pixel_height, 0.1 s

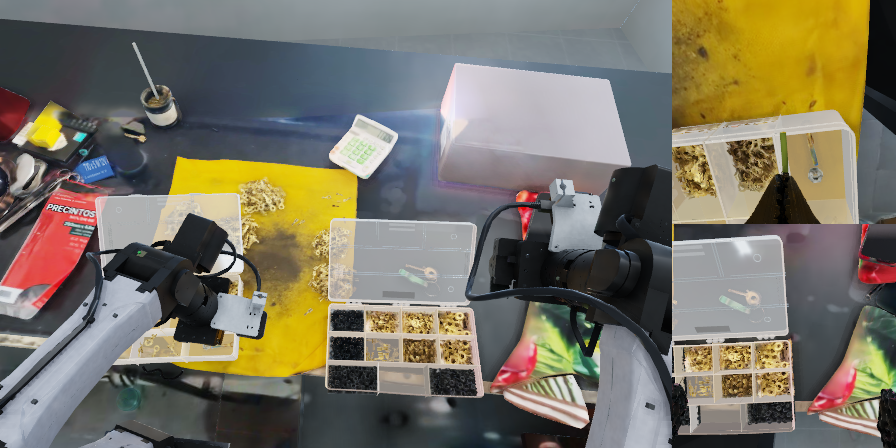R 264 488 206, 5 89 45, 99 0 -12, 94. L -174 695 192, 15 99 3, -13 5 -99, 3. Camera 800, 2 87 49, 100 -2 0

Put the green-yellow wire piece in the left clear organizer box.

R531270311 L207335090494472501497
